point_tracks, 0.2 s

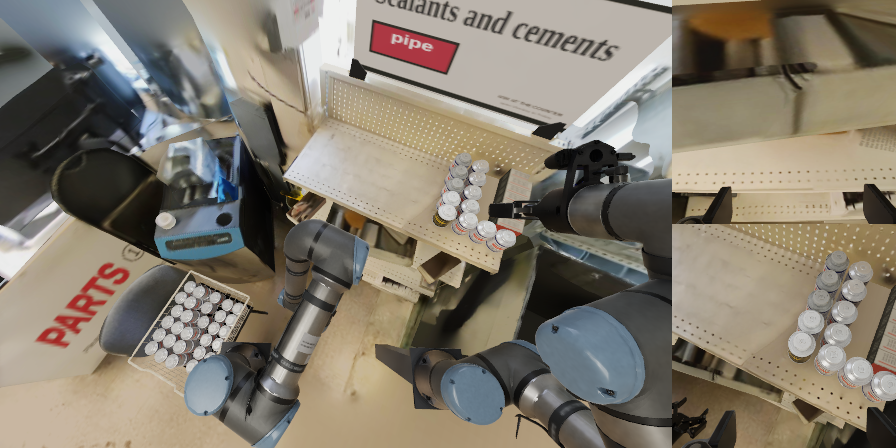R 374 -31 518, 2 -7 100, 100 0 -2, 88. L 64 189 1126, 32 -30 90, 90 39 -19, 88. Camera 874, -1 -41 -91
0: (562.3, 210.3, 0.398)
1: (485.5, 209.8, 0.519)
2: (536.5, 209.5, 0.517)
10: (342.1, 277.5, 1.018)
11: (360.5, 269.7, 1.115)
12: (339.4, 259.8, 1.136)

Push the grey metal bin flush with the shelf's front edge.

10: (345.3, 270.8, 1.067)
11: (362.6, 264.0, 1.164)
12: (342.4, 254.7, 1.185)
